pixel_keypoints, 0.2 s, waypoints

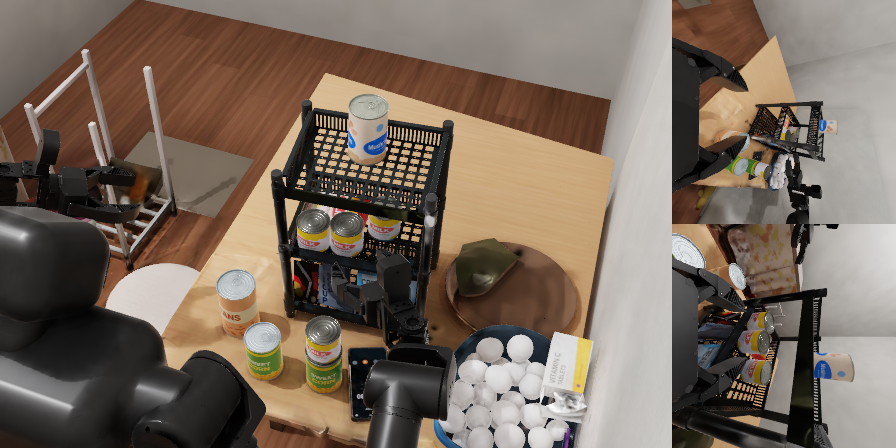R 37 65 1422, -38 -54 75, 92 -28 27, 78. L -371 -53 1463, 90 4 44, 29 70 -65, 76. Camera 1337, 0 -68 -73

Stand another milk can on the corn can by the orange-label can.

R560581507504539503548513505 L237453500307486499300432501
